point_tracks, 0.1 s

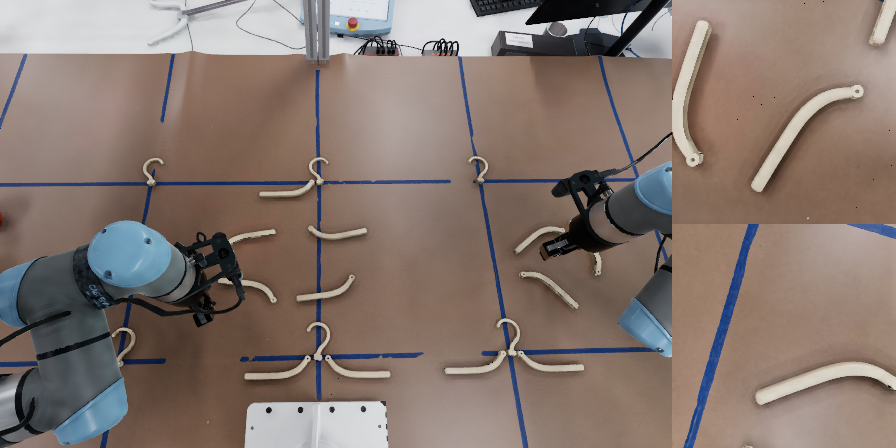R 452 58 765, -2 36 93, 95 -28 13, 31. L -254 142 718, -2 36 93, 46 83 -31, 31. Camera 798, 2 -36 -93
0: (591.1, 232.4, 0.654)
1: (541.9, 255.6, 0.762)
2: (563.5, 248.4, 0.769)
10: (184.0, 284.1, 0.606)
11: (210.8, 308.4, 0.710)
12: (201.7, 285.1, 0.725)

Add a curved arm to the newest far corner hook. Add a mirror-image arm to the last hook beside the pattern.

0: (595.4, 244.7, 0.656)
1: (546.3, 267.2, 0.764)
2: (566.3, 257.8, 0.772)
10: (197.7, 277.8, 0.622)
11: (220.4, 302.9, 0.726)
12: (214.4, 279.3, 0.742)
